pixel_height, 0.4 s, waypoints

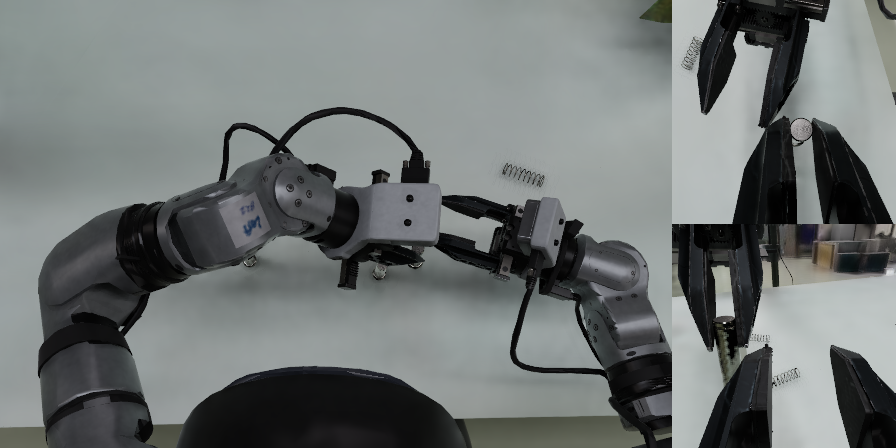R 101 575 150, -95 -2 32, 32 1 95, 31. L 77 561 116, 72 68 -10, -11 -3 -99, 12. Camera 718, 0 97 24, 100 0 0

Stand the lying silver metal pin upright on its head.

R455209140497503489501 L439260135502502506488
